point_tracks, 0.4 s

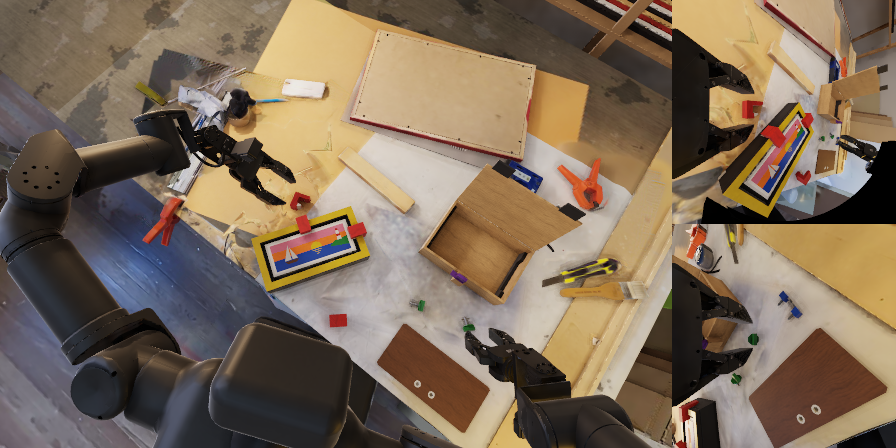R 340 269 864, -6 -10 99, -99 12 -5, 49. L -129 -84 957, 69 45 57, -36 89 -27, 62. Camera 957, 1 -29 -96
0: (504.2, 360.0, 0.745)
1: (492.1, 334.2, 0.865)
2: (464.0, 338.0, 0.862)
10: (250.0, 167.8, 0.889)
11: (281.1, 205.7, 0.946)
12: (293.3, 179.0, 0.968)

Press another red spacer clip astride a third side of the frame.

0: (504.2, 360.1, 0.745)
1: (491.9, 334.3, 0.865)
2: (464.2, 338.0, 0.862)
10: (241.9, 169.6, 0.918)
11: (276.6, 205.5, 0.954)
12: (288.6, 178.6, 0.977)
